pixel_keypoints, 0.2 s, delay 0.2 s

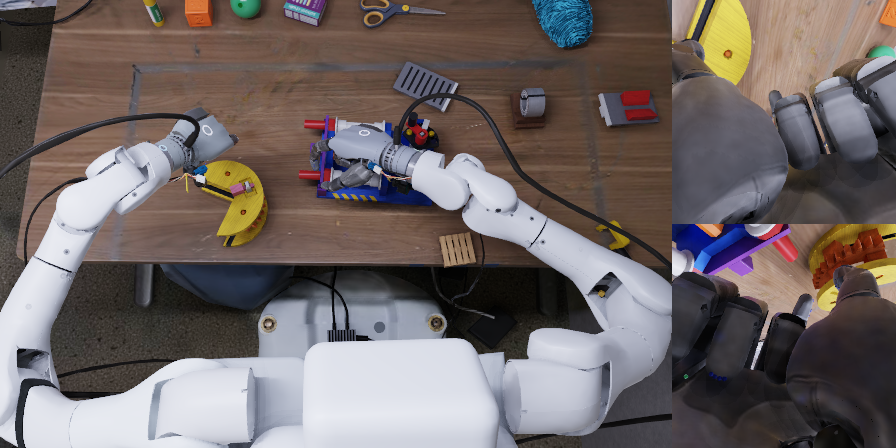R -28 -93 1206, -47 44 76, 38 88 -28, 29, tips -57 -149 229, -55 -185 229, -25 -142 130, -7 -151 124, 12 -154 121. L -239 -118 1187, -29 13 95, 48 -84 26, 73, tips -62 124 229, -64 211 228, -20 146 129, -1 148 123, 18 153 118. Camera 1279, 0 -29 -96

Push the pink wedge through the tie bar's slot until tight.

R516379500480411500491447499t500499500i500500500 L401408515408395514371445512t500500500
